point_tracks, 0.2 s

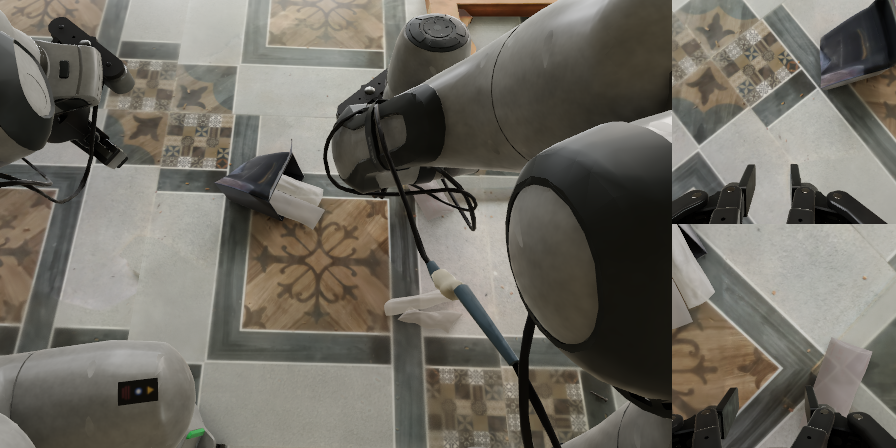R 96 -72 895, -4 39 92, 73 -62 29, 60. L -325 -102 761, 10 26 96, 76 60 -24, 33. Camera 862, 3 -41 -91
0: (403.9, 144.3, 0.785)
1: (375.9, 196.0, 0.884)
2: (408.9, 167.8, 0.907)
10: (59.7, 114.7, 0.645)
11: (122.2, 163.3, 0.754)
12: (98.0, 142.5, 0.767)

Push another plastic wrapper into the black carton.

0: (448.9, 161.4, 0.803)
1: (409.1, 205.1, 0.905)
2: (452.6, 185.0, 0.924)
10: (59.7, 114.8, 0.645)
11: (122.1, 163.3, 0.754)
12: (98.2, 142.8, 0.767)
